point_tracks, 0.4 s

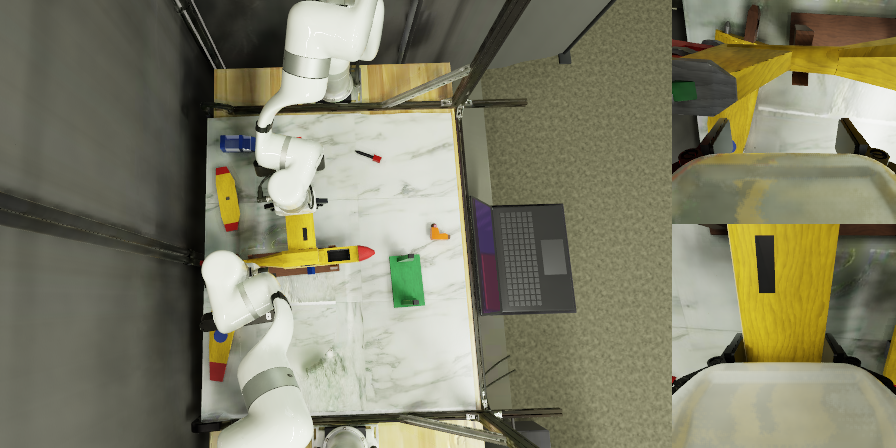R -103 -43 1191, 1 12 99, -100 10 -1, 76. L -234 156 1123, -4 23 97, 99 -14 7, 88. Camera 1284, 0 -17 -98
0: (294.2, 200.9, 1.071)
1: (316.0, 206.6, 1.191)
2: (281.4, 210.0, 1.190)
10: (237.7, 279.0, 1.007)
11: (266.9, 281.1, 1.127)
12: (225.1, 287.1, 1.119)

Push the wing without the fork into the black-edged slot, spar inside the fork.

0: (294.2, 201.0, 1.071)
1: (308.7, 207.3, 1.191)
2: (288.7, 209.3, 1.191)
10: (219.0, 293.3, 1.079)
11: (249.9, 295.7, 1.196)
12: (210.7, 294.3, 1.197)
